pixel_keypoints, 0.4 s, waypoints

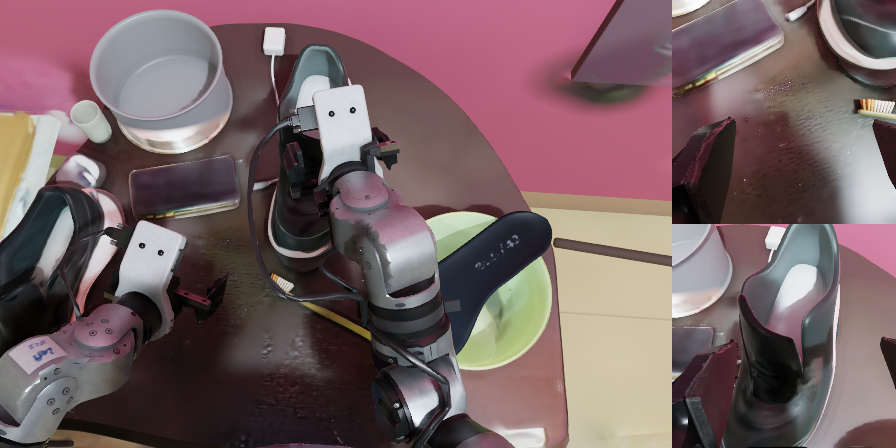R -4 -92 641, -19 -51 84, 98 -20 10, 80. L -167 50 655, 25 -37 89, 93 33 -12, 79. Camera 729, 0 -35 -94

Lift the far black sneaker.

R513450489445385487532357487 L295648499396590499315543500
